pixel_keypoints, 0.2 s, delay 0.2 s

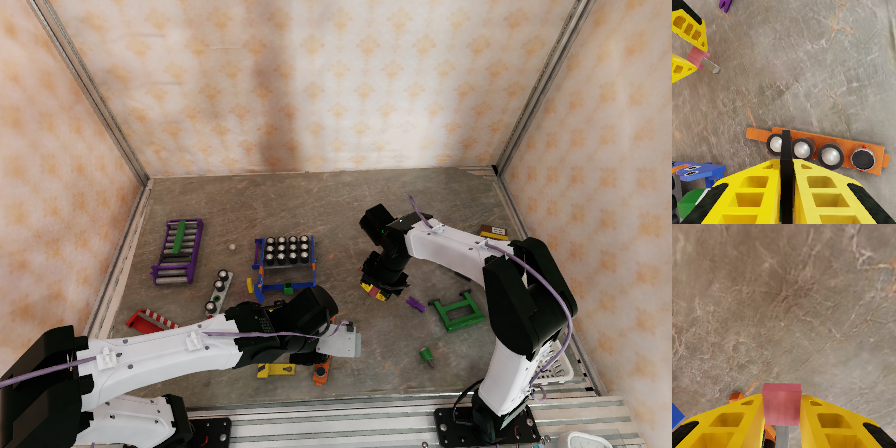R 92 158 852, -20 61 76, 82 54 -21, 19. L -17 229 734, 43 27 86, -6 96 -27, 6. Camera 833, 2 -62 -78

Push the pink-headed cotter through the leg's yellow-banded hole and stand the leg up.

R560559480534599467541604479 L485680519518673515521660503
